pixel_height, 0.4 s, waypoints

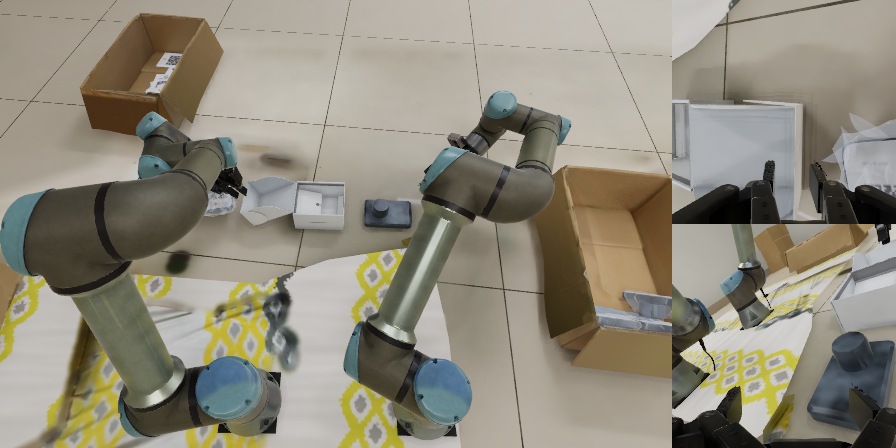R 275 896 687, -70 31 -64, -47 47 74, 88. L -305 908 699, 53 85 -3, -85 53 4, 32. Camera 1005, -1 84 54, 100 1 0

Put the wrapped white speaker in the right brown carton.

R431192109500500500499 L231185129500500500521
